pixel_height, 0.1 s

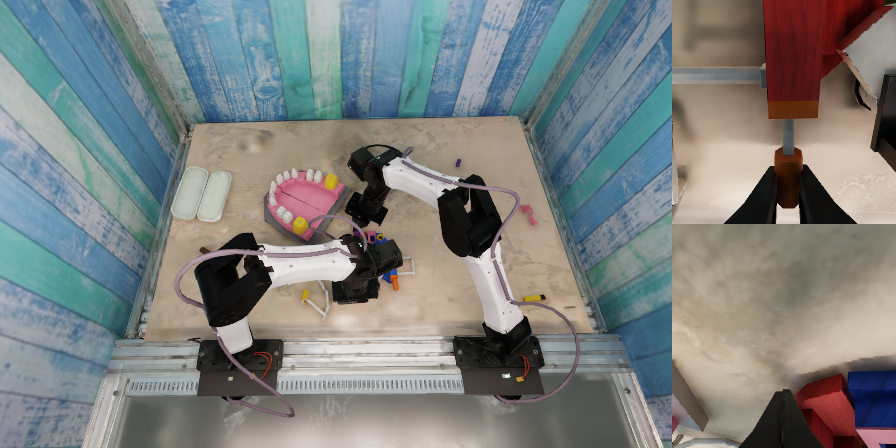R 38 899 508, -33 92 -20, 87 21 -45, 0. L 26 886 305, 1 100 4, 100 -1 7, 12. Camera 924, -2 86 50, 100 2 0

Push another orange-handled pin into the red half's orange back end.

R356228025500500500500 L354294038501500501493
